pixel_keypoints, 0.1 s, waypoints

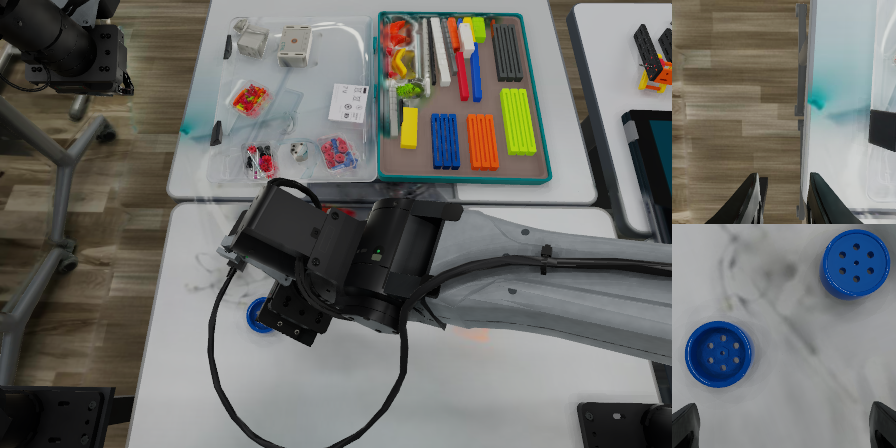R -52 71 485, -39 19 90, 40 -85 35, 84. L -294 -184 523, 0 8 100, 100 -1 0, 25. Camera 553, -1 -37 -93

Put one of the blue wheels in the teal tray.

R474586462419655463452539465 L216220500300295500263294500
